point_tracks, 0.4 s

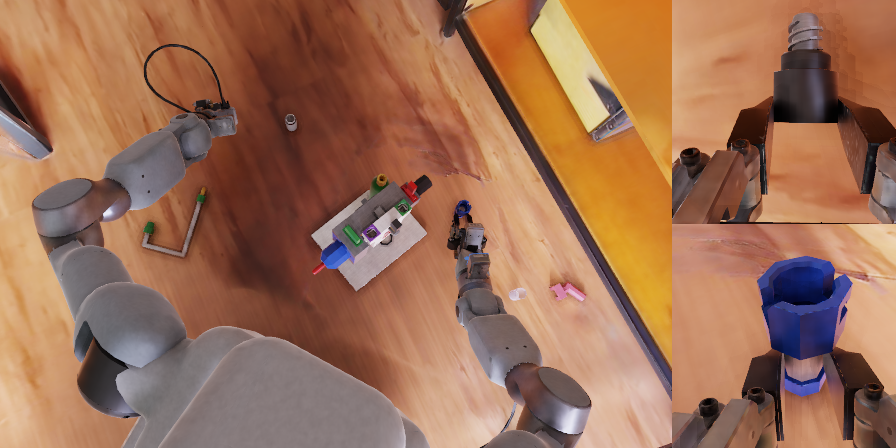R 315 -31 1442, 1 -74 67, 100 0 -1, 21. L -320 -294 1479, -3 -39 92, 16 91 39, 32. Camera 1427, 0 -21 -98
0: (467.5, 248.5, 1.361)
1: (452.4, 211.9, 1.442)
2: (468.8, 212.0, 1.441)
10: (204.3, 120.7, 1.368)
11: (215.0, 120.4, 1.489)
12: (210.1, 100.8, 1.469)

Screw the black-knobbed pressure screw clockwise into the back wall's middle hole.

0: (467.6, 248.5, 1.361)
1: (456.7, 211.9, 1.442)
2: (464.6, 212.0, 1.442)
10: (213.2, 122.2, 1.349)
11: (227.2, 128.3, 1.469)
12: (226.3, 120.4, 1.466)
